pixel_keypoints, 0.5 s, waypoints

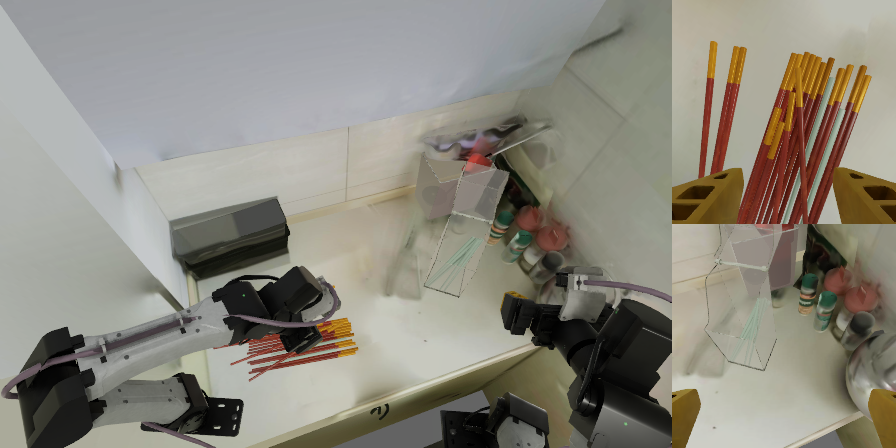R 350 128 636, 5 -39 92, 100 6 -2, 94. L -61 207 791, 33 31 89, 51 74 -45, 50. Camera 875, 0 -56 -83

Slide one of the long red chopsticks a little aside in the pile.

R746686500 L438648528464688520450642525
